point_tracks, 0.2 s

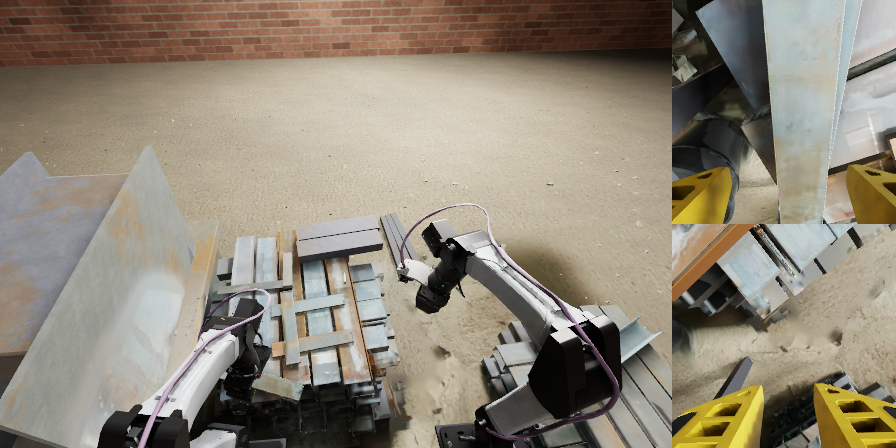R 225 194 780, -18 62 76, 47 -62 62, 28. L -200 379 750, 1 72 69, 25 -67 69, 64. Camera 858, -1 -70 -71
0: (445.6, 276.9, 0.689)
1: (421.6, 307.6, 0.765)
2: (427.2, 292.7, 0.795)
10: (243.4, 358.4, 0.666)
11: (261.6, 361.9, 0.779)
12: (246.6, 396.9, 0.721)

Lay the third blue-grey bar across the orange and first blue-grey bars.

0: (445.6, 276.9, 0.689)
1: (421.6, 307.6, 0.765)
2: (427.1, 292.9, 0.795)
10: (246.9, 358.7, 0.681)
11: (264.3, 360.5, 0.796)
12: (250.5, 395.2, 0.739)
